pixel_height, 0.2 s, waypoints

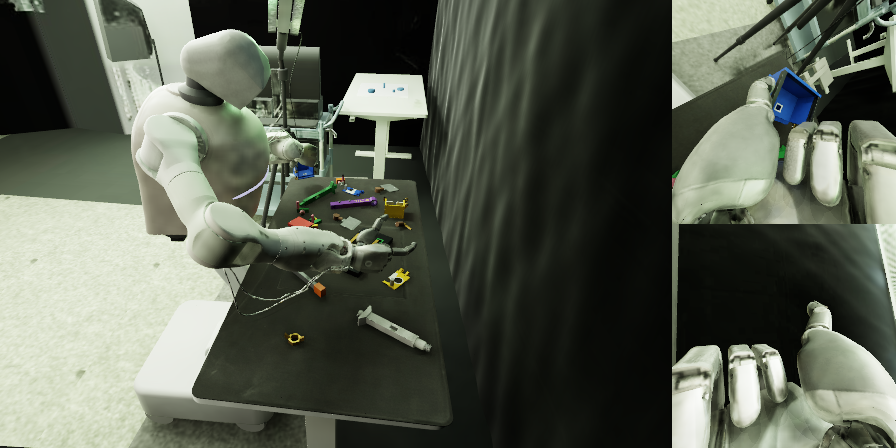R 169 630 949, 61 -11 78, -68 -58 45, 95, tips -67 -41 197, -71 -154 195, -28 -80 96, -7 -84 89, 10 -90 78. L -144 691 1589, -24 50 83, 96 0 28, 75, tips -52 52 198, -53 141 198, -26 77 97, -6 79 93, 13 85 83. Camera 816, 0 53 85, 100 0 0

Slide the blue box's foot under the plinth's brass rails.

L306163125500504498458
